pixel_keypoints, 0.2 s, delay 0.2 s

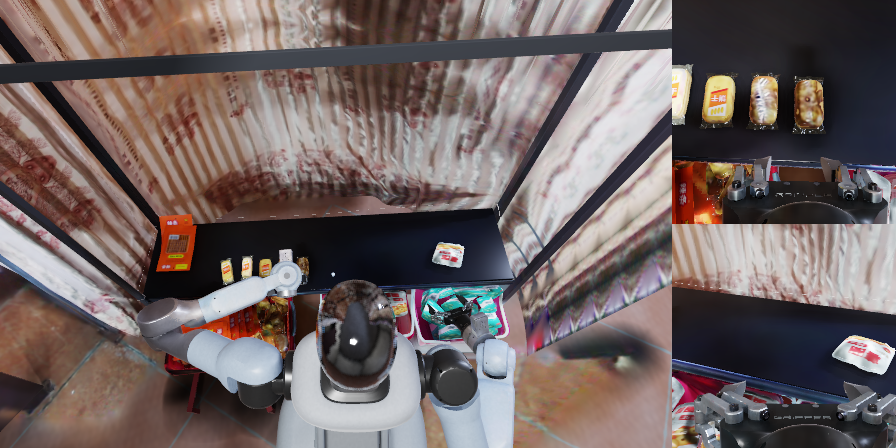R 357 254 1287, -25 -36 90, 95 -27 16, 103. L -155 212 1412, -2 19 98, 100 -8 3, 56. Camera 1424, -2 -52 -86

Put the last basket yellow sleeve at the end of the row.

L453603462469604465445606465
